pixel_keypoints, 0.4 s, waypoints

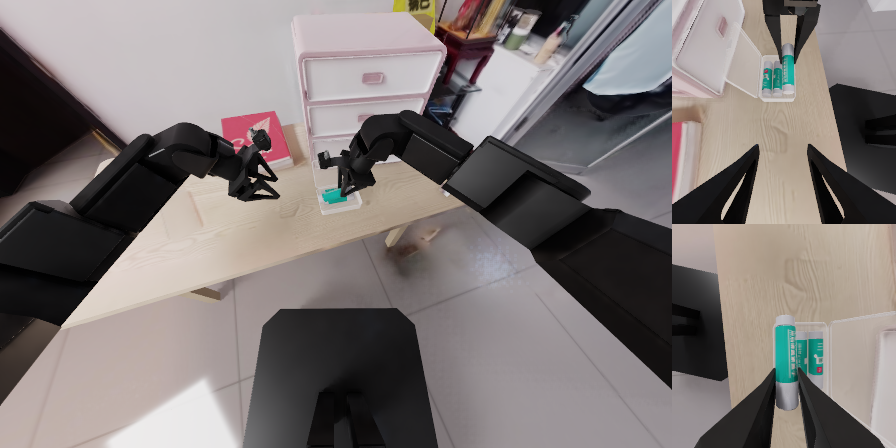R 19 -93 518, -40 52 75, -25 -85 46, 24. L -152 -91 457, 61 26 75, 24 84 -49, 54. Base. Camera 483, 1 -50 -87

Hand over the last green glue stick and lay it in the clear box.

R531398519511457518508443511 L386408503439464495437426504 B500500500
